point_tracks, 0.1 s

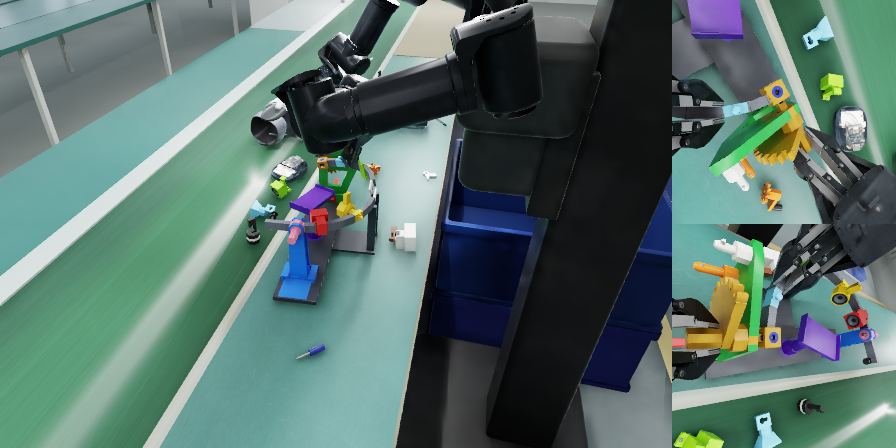R -21 -213 1414, 3 99 -17, -96 8 27, 20. L 36 -170 1304, -19 59 79, 64 -54 55, 12. Camera 788, 0 -82 -57
0: (327.2, 109.0, 1.434)
1: (335.2, 148.1, 1.409)
2: (321.7, 149.8, 1.419)
10: (360.0, 125.2, 1.210)
11: (353.5, 156.4, 1.313)
12: (345.8, 162.1, 1.295)

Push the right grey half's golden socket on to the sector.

0: (327.2, 109.0, 1.434)
1: (333.3, 148.4, 1.410)
2: (323.7, 149.6, 1.418)
10: (360.4, 123.7, 1.215)
11: (352.5, 155.9, 1.315)
12: (347.8, 159.5, 1.304)
